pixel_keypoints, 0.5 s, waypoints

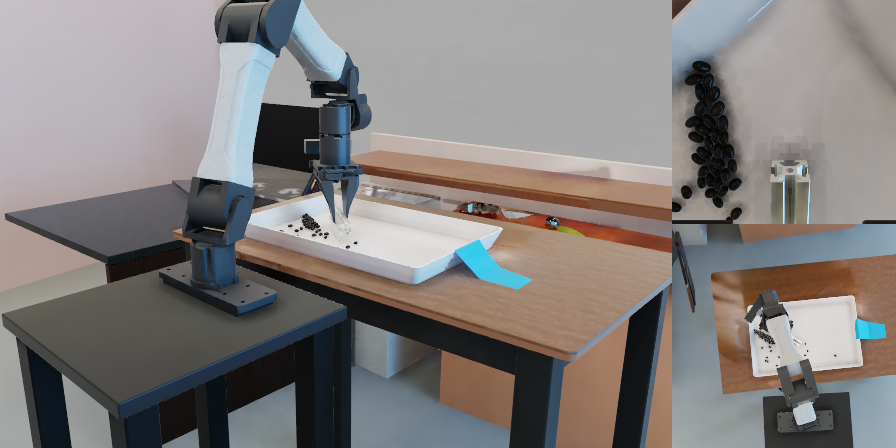R 6 -15 1146, 0 97 26, 98 -4 17, 17. Camera 336, 0 -96 -28

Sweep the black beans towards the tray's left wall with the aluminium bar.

R531388435526491445538491437
